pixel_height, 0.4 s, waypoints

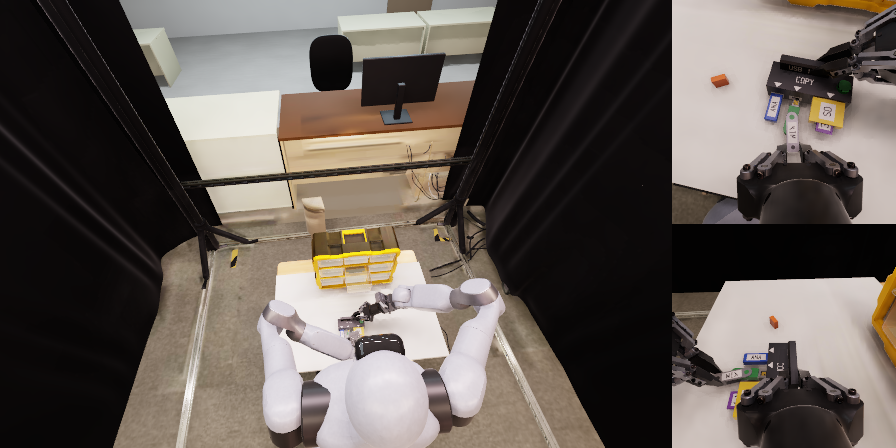R 36 1335 498, -76 65 -5, -7 0 100, 13. L 35 1363 380, -12 90 41, 95 -2 31, 18. Camera 1383, -2 78 63, 100 3 0

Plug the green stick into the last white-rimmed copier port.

R352318048500500500490 L352344020500500500485
